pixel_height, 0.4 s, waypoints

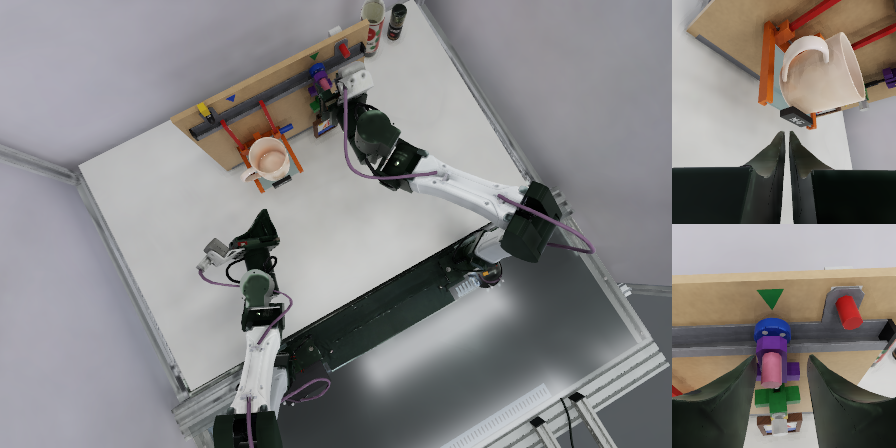R -12 665 377, -45 0 89, 89 1 45, 42. L -173 797 119, -29 12 95, 52 -81 26, 3. Camera 958, 1 99 12, 100 -1 0

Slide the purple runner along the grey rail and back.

R324082289499497498501 L261214161500500500500
